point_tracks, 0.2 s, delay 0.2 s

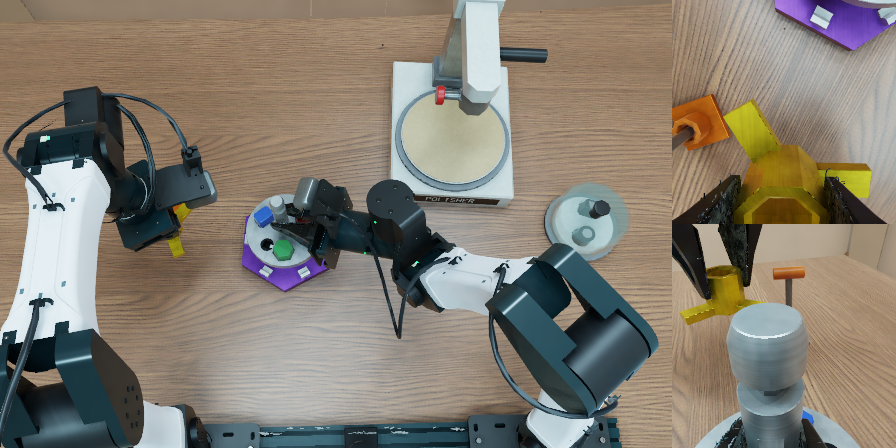R -77 -8 823, -94 -17 29, 27 -90 34, 18. L -238 -4 806, 15 25 95, 41 86 -30, 36. Camera 903, 1 -33 -94
0: (362.3, 232.4, 0.788)
1: (278.2, 230.3, 0.817)
2: (286.1, 206.2, 0.830)
10: (122.6, 195.3, 0.691)
11: (172.8, 238.6, 0.797)
12: (159.7, 204.3, 0.814)

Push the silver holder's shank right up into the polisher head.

0: (365.4, 228.7, 0.774)
1: (281.1, 218.9, 0.803)
2: (285.4, 206.1, 0.810)
10: (122.5, 195.4, 0.691)
11: (168.5, 227.5, 0.803)
12: (163.8, 215.2, 0.809)
